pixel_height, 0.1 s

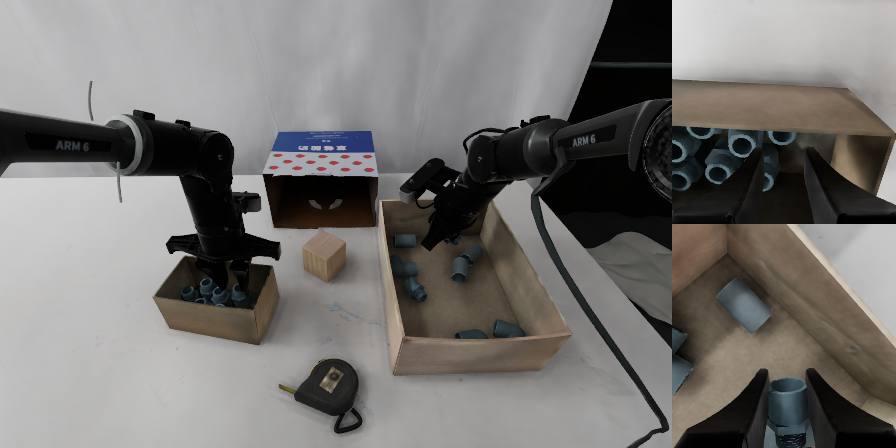R 189 412 486, -7 90 43, 68 -27 68, 24. L -166 411 365, 0 100 -3, 99 0 -10, 26. Camera 482, -1 63 77, 100 1 0

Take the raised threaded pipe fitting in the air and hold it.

R433221120482539531476 L243262124513519490508
